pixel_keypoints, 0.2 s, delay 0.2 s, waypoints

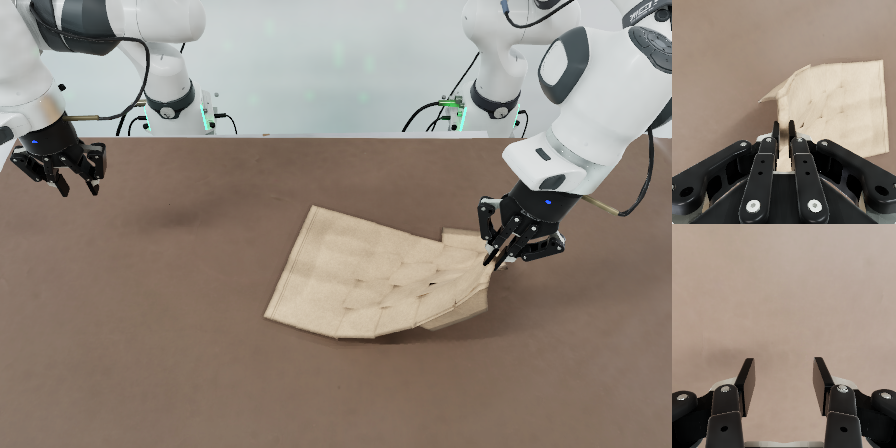R -432 -60 875, -2 60 80, -100 4 -5, 46. L 234 52 768, -30 69 66, -88 -47 9, 11. Camera 877, 2 -60 -80

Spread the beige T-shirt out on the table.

R215369499265446500228448500 L725542493672616495684625497
